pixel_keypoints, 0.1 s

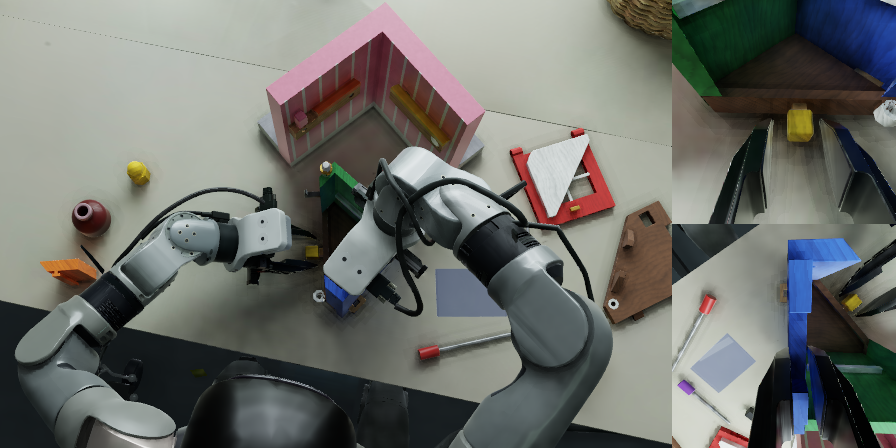R 47 37 822, -16 43 89, -76 -63 17, 10. L -33 37 933, 87 10 49, 4 96 -27, 31. Camera 936, 0 -25 -97

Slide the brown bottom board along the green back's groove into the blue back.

R566478500548557501534540499 L390530500477573499476512500
